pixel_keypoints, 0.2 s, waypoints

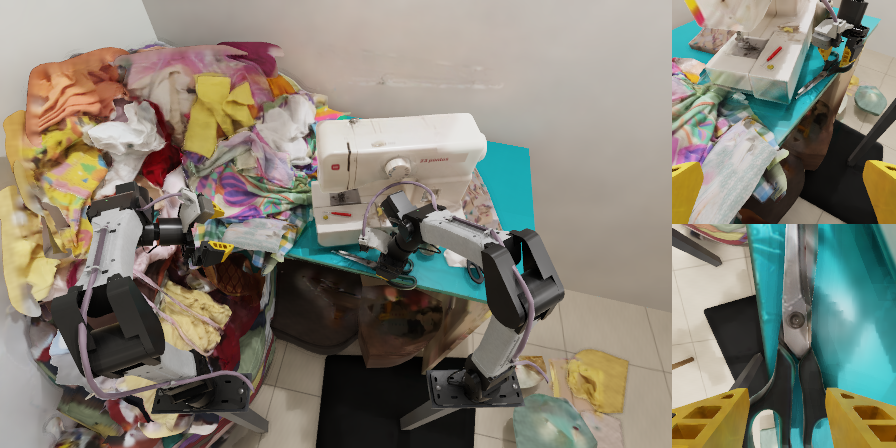R 129 106 949, -27 49 83, 34 -76 56, 42. L -250 13 793, 82 -2 57, 38 76 -52, 93. Camera 888, 2 -56 -83

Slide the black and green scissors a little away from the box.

R565528499542572499549539502 L329511500394541498383479502
